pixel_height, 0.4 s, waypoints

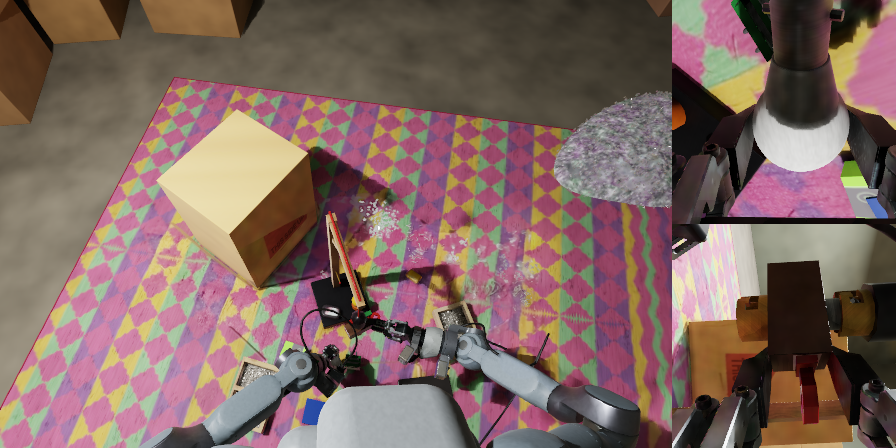R 59 1200 338, -96 0 29, 0 -100 0, 36. L -46 1393 283, 25 91 32, -61 40 -69, 52. Camera 1476, -2 88 48, 100 2 0

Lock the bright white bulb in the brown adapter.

R367322276500500500464 L341350103472483460459
